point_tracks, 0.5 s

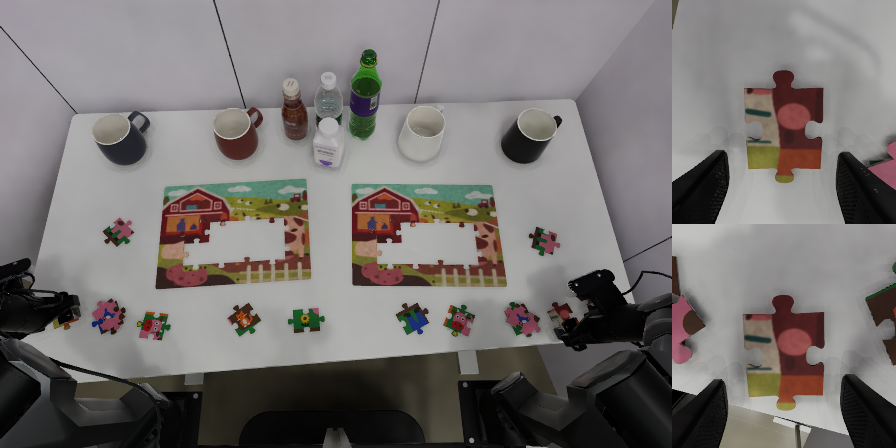R 451 191 815, -9 26 96, 92 -34 17, 61. L -522 175 813, -4 27 96, 93 -34 14, 59. Camera 848, 1 -39 -92
0: (621.7, 323.2, 0.700)
1: (557.7, 334.0, 0.808)
2: (593.6, 317.5, 0.822)
10: (14.2, 312.8, 0.698)
11: (78.5, 309.8, 0.818)
12: (35.5, 325.6, 0.808)

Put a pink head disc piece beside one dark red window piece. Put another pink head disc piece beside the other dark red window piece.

0: (620.3, 322.5, 0.702)
1: (557.1, 333.1, 0.811)
2: (593.2, 316.7, 0.824)
10: (15.1, 312.2, 0.700)
11: (79.0, 308.8, 0.821)
12: (35.9, 324.7, 0.810)
